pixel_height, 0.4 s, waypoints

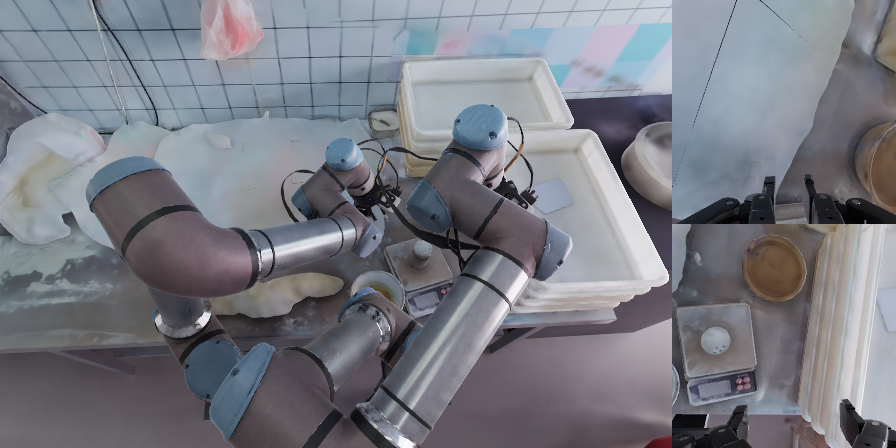R 298 701 412, 30 95 3, 93 -30 21, 74. L 108 921 570, 34 94 7, 86 -34 37, 25. Camera 1041, -1 86 50, 100 1 0

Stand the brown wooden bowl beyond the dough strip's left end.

R479221340500500500499 L416205093513514486499
